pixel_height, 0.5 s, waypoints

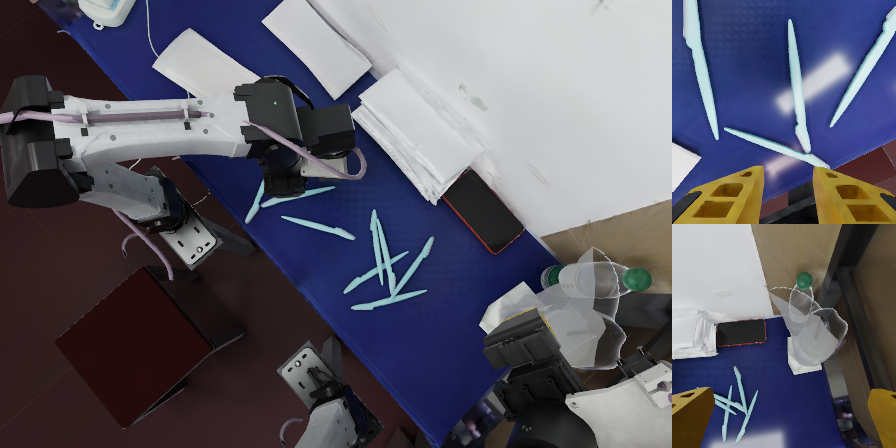R 226 417 -84, 58 72 38, 56 -1 -83, 94. L -81 709 186, -4 100 -1, 9 -1 -100, 29. Camera 812, 0 99 14, 100 0 0

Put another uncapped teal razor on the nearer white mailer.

R573378403502502498500 L344248123499491497501
